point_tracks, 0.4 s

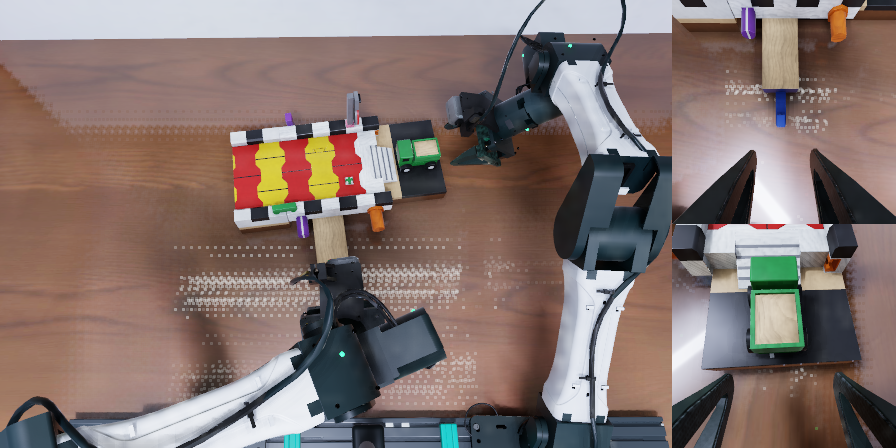R 207 -140 825, -67 27 69, -7 -95 31, 70. L 7 124 658, -3 -17 98, 99 -12 1, 40. Camera 794, -2 -35 -93
0: (518.7, 114.5, 0.743)
1: (458.2, 167.4, 0.812)
2: (450.7, 121.5, 0.839)
10: (345.8, 349.7, 0.540)
11: (362.3, 309.8, 0.659)
12: (319.9, 315.1, 0.658)

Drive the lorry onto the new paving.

0: (519.3, 115.2, 0.744)
1: (458.8, 168.2, 0.812)
2: (451.2, 122.4, 0.840)
10: (345.9, 349.7, 0.540)
11: (362.5, 309.6, 0.659)
12: (320.0, 315.0, 0.658)
